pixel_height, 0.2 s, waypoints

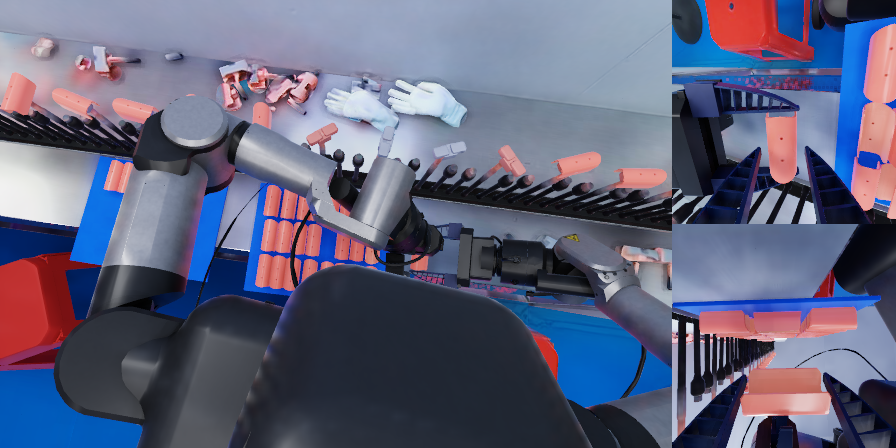R 175 764 80, -90 41 13, -14 0 -99, 75. L 170 741 85, 39 91 -13, -90 41 13, 44. Camera 864, 0 98 18, 100 0 0

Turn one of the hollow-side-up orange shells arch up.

R417253100500500500492 L418250119500500500500
